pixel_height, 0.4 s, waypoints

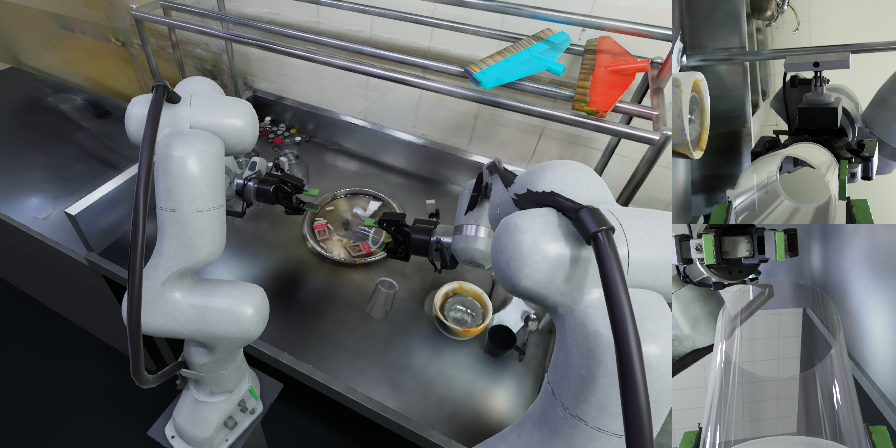R 86 748 758, -88 22 41, 22 97 -5, 69. L -56 753 891, 96 0 -28, -1 -100 -5, 50. Camera 984, 0 69 73, 100 0 0

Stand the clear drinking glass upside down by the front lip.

R401269208486482447460 L283202195546483528500
